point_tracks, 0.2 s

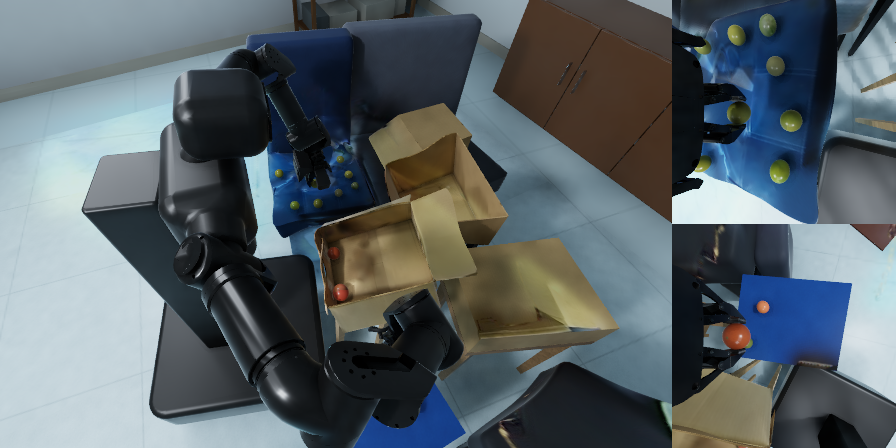R 147 348 872, 0 58 81, -57 -67 48, 38. L -89 -175 1464, -5 46 89, -95 24 -18, 38. Camera 1126, 0 -60 -80
0: (402.1, 349.8, 0.775)
1: (402.6, 374.0, 0.858)
2: (387.3, 354.0, 0.886)
10: (314.7, 164.7, 1.357)
11: (308.2, 183.7, 1.458)
12: (321.4, 180.6, 1.469)

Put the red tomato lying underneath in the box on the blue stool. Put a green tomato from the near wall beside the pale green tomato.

0: (412.1, 378.8, 0.772)
1: (411.4, 399.8, 0.856)
2: (395.4, 380.8, 0.882)
10: (314.7, 164.7, 1.357)
11: (308.7, 183.5, 1.459)
12: (320.9, 180.7, 1.469)
